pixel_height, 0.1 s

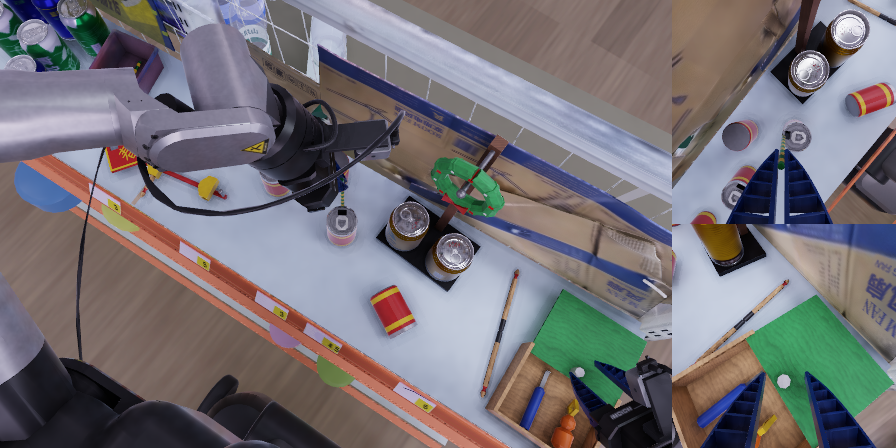R 382 768 -5, -25 76 60, 92 0 38, 40. L 4 656 262, 39 92 5, 14 0 -99, 6. Camera 843, 0 96 29, 100 0 0

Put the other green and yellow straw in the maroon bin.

R589376075500500500501 L329162197502497489495
